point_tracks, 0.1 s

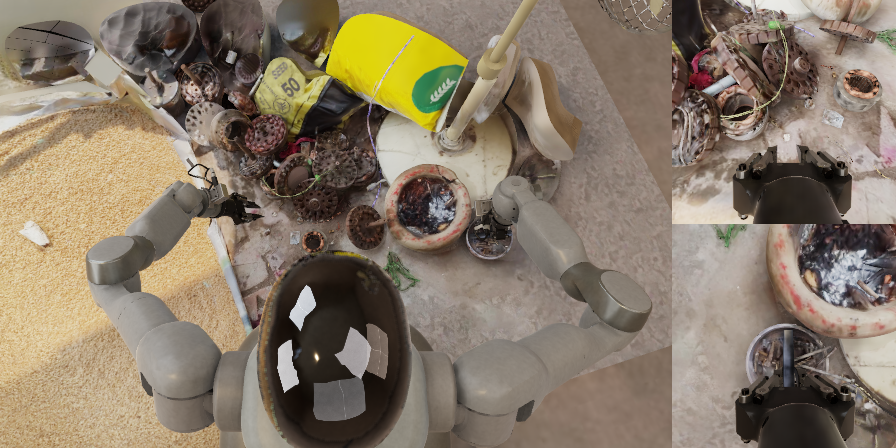R 440 27 1496, 10 29 95, -4 -95 30, 17. L -228 -36 1584, 54 7 84, 33 90 -29, 28. Camera 1552, 0 -31 -95
0: (499.8, 221.0, 1.382)
1: (492.4, 240.0, 1.491)
2: (490.7, 227.5, 1.502)
10: (231.5, 208.1, 1.484)
11: (262.2, 219.3, 1.577)
12: (257.5, 205.0, 1.592)

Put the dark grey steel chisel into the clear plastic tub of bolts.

0: (499.1, 221.9, 1.386)
1: (492.4, 244.1, 1.492)
2: (489.8, 225.6, 1.508)
10: (231.5, 208.0, 1.484)
11: (262.2, 219.0, 1.577)
12: (257.6, 205.0, 1.591)
